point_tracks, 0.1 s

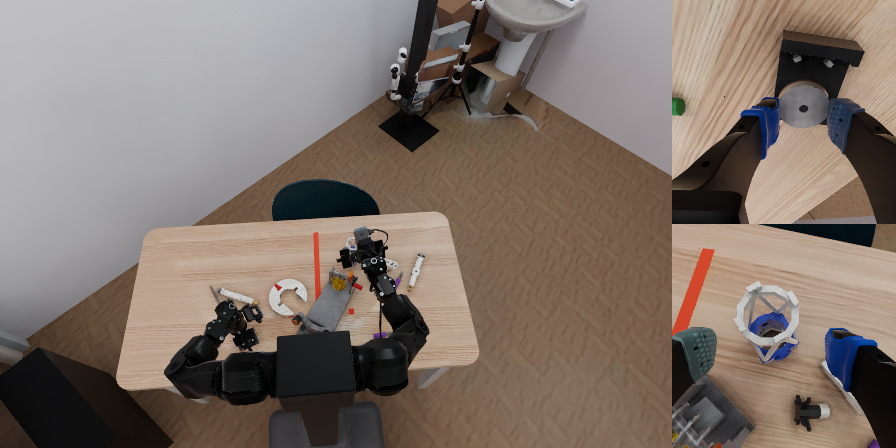R 71 78 1333, -18 -23 96, 96 -25 12, 73. L -299 356 1288, -1 53 84, 56 71 -44, 33. Camera 1334, -1 -51 -86
0: (366.6, 258.9, 1.218)
1: (343.8, 251.2, 1.327)
2: (370.7, 244.1, 1.339)
10: (235.3, 322.9, 1.187)
11: (246.6, 342.1, 1.277)
12: (239.1, 328.3, 1.300)

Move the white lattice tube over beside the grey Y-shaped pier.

0: (366.6, 258.8, 1.218)
1: (343.7, 251.2, 1.327)
2: (370.8, 244.0, 1.339)
10: (237.1, 322.9, 1.186)
11: (245.2, 337.1, 1.284)
12: (242.9, 331.6, 1.293)
